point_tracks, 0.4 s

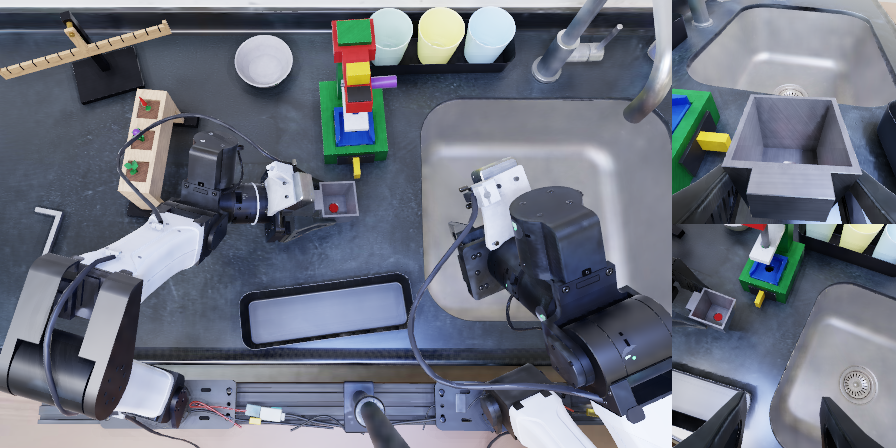R 160 0 646, -23 -36 90, 93 -36 9, 43. L -16 -29 828, 93 -1 37, 11 96 -27, 53. Camera 885, 0 -24 -97
0: (529.5, 268.9, 0.538)
1: (448.5, 234.2, 0.643)
2: (497.3, 214.6, 0.649)
10: (245.8, 204.0, 0.784)
11: (328.0, 227.8, 0.818)
12: (322.7, 181.6, 0.838)

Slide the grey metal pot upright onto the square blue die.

0: (529.5, 269.0, 0.538)
1: (448.4, 234.5, 0.643)
2: (497.7, 214.7, 0.649)
10: (266.3, 178.5, 0.811)
11: (347.4, 188.4, 0.829)
12: (345.9, 168.4, 0.837)
